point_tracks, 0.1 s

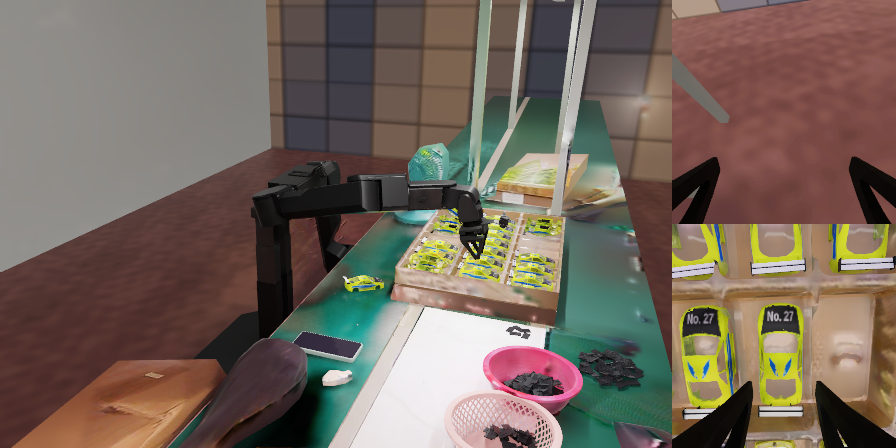R 419 85 1743, 23 94 23, -39 31 -86, 48. L 431 268 2309, 82 58 -3, -34 44 -83, 99. Base. Camera 815, 0 -94 -34
0: (470.8, 214.2, 1.715)
1: (480.3, 248.8, 1.772)
2: (476.0, 256.9, 1.714)
10: (421.2, 274.8, 2.313)
11: (443.5, 301.0, 2.260)
12: (449.1, 284.7, 2.359)
base: (0.000, 0.000, 0.000)

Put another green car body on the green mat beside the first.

0: (471.0, 217.2, 1.718)
1: (480.6, 251.5, 1.775)
2: (476.2, 259.9, 1.716)
10: (421.2, 274.8, 2.313)
11: (443.6, 300.9, 2.260)
12: (449.1, 284.7, 2.359)
